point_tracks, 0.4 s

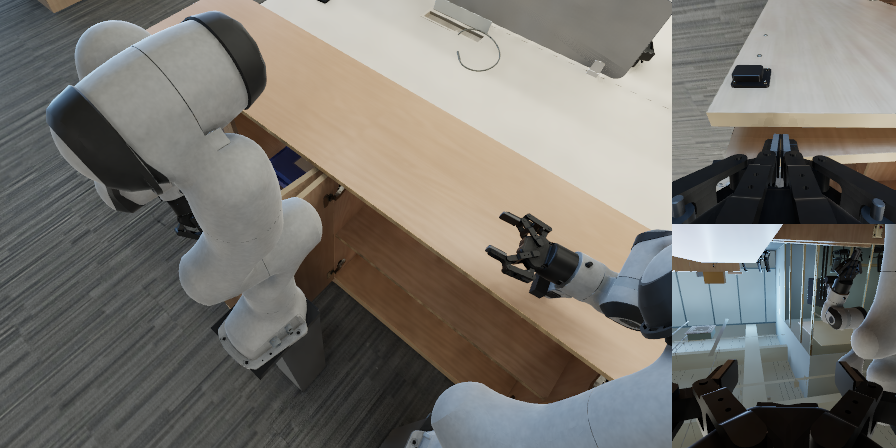R 337 17 816, -86 -49 14, -50 75 -44, 85. L -308 37 975, 30 74 60, 76 -57 32, 1. Camera 1278, 0 -50 -87
0: (550.9, 261.0, 0.800)
1: (504.9, 213.6, 0.839)
2: (489.0, 251.7, 0.793)
10: (187.6, 201.6, 0.904)
11: (216.6, 236.5, 0.979)
12: (209.2, 241.4, 0.972)

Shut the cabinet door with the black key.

0: (550.9, 261.0, 0.800)
1: (504.9, 213.6, 0.839)
2: (489.0, 251.7, 0.794)
10: (195.0, 213.1, 0.927)
11: (222.5, 246.4, 1.002)
12: (215.8, 251.0, 0.995)
